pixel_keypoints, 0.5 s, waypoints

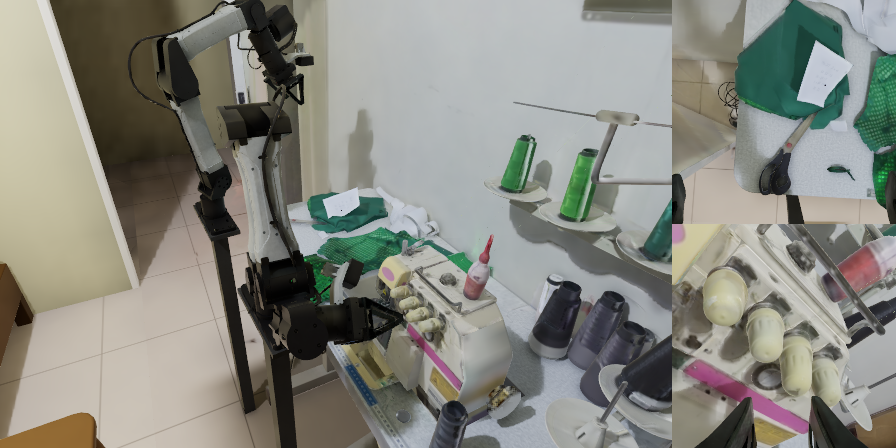R 92 160 666, 95 2 31, 30 -33 -89, 29. L -124 -364 1134, 40 66 63, 50 42 -76, 98. Camera 659, 0 -86 -51

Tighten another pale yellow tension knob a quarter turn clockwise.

R489651485552644483564640489 L436252500
